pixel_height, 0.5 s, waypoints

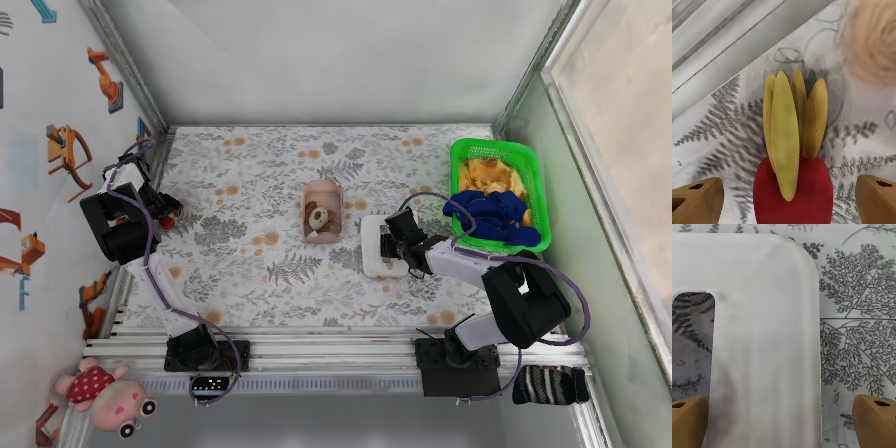R 185 917 457, 0 83 55, 100 -1 2, 71. L -494 942 533, 0 100 0, 55 0 84, 66. Camera 952, 0 87 49, 100 -1 0

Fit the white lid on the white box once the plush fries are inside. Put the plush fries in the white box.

R401243035500500500497 L167223009500500500495
